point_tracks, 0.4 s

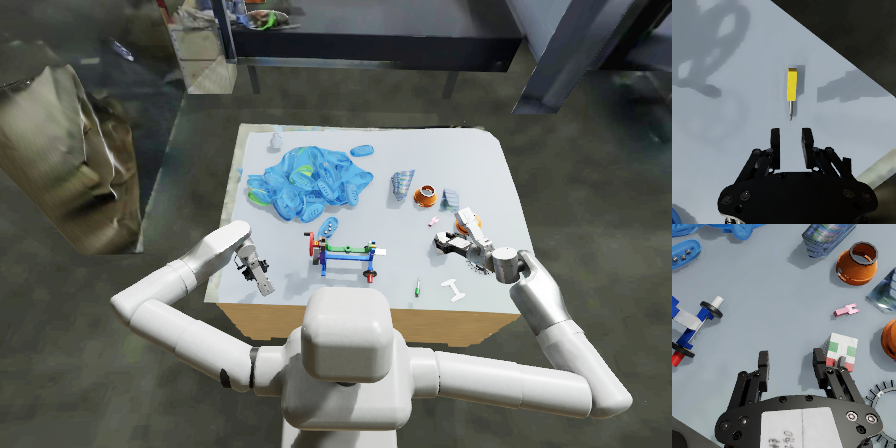R 351 48 1148, -37 -25 90, 88 -41 25, 40. L -273 184 1256, 3 54 84, -84 47 -27, 20. Camera 1243, 1 -51 -86
0: (470.3, 250.6, 1.040)
1: (436.7, 242.6, 1.140)
2: (451.5, 234.9, 1.155)
10: (251.2, 260.9, 1.154)
11: (253.9, 278.9, 1.250)
12: (264.1, 273.1, 1.261)

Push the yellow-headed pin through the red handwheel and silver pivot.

0: (470.3, 250.6, 1.040)
1: (436.7, 242.6, 1.141)
2: (451.5, 235.0, 1.155)
10: (253.4, 262.4, 1.157)
11: (253.9, 279.7, 1.253)
12: (264.2, 274.4, 1.265)
